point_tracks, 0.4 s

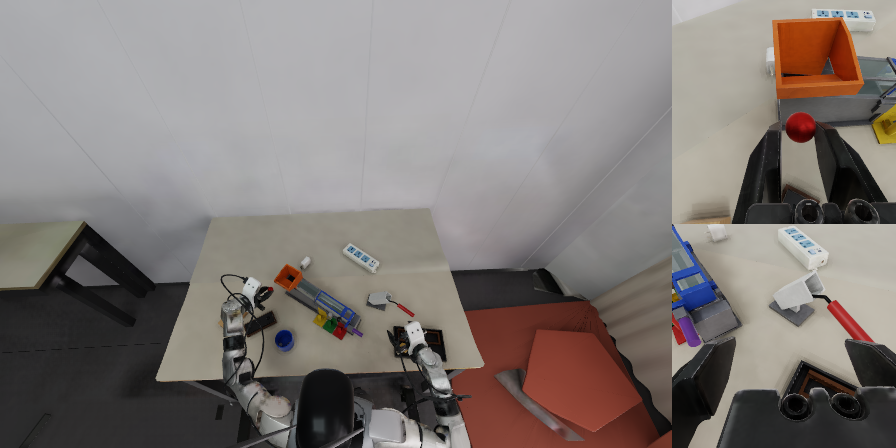R 222 366 942, -34 -30 89, 92 -32 24, 81. L -251 250 1013, 52 -19 83, 81 44 -40, 22. Camera 1093, -3 -65 -76
0: (420.7, 353.5, 0.835)
1: (386.9, 334.4, 0.929)
2: (411.5, 322.6, 0.954)
10: (243.8, 304.3, 0.912)
11: (273.3, 293.2, 1.004)
12: (265.5, 287.3, 1.021)

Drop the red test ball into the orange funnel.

10: (254.8, 292.3, 0.921)
11: (283.0, 277.0, 1.004)
12: (277.0, 272.8, 1.016)
